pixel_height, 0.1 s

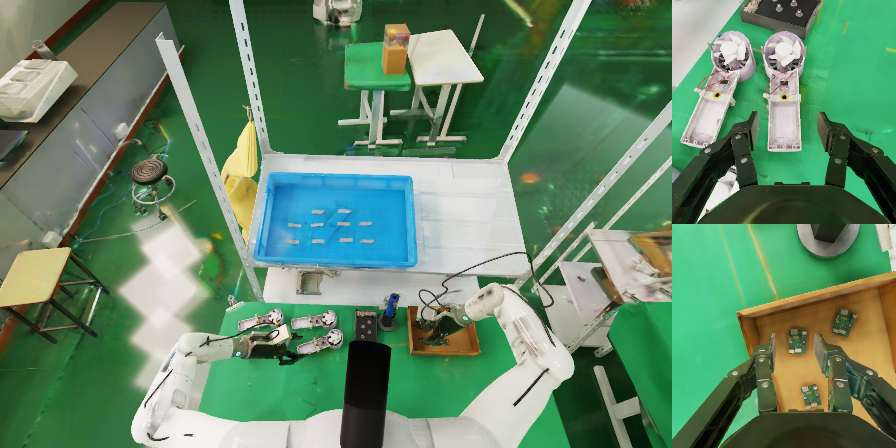R 332 1271 498, -30 95 9, 28 0 96, 40. L -113 1266 458, 70 66 25, 34 0 -94, 61. Camera 1335, 0 78 63, 100 -1 0

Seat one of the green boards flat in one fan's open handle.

R424337048499501500492 L302348053499500501495
